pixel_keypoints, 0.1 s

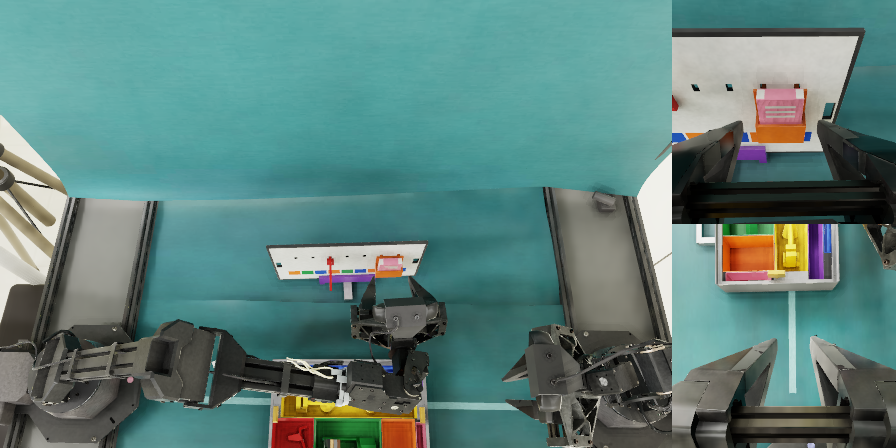R 253 235 775, -55 34 76, 2 -91 42, 24. L 96 99 928, -2 -72 69, 100 -4 -1, 56. Camera 1031, -2 -42 -91

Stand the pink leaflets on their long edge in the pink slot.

R752730500678772499674720501 L563677502580583499533585499
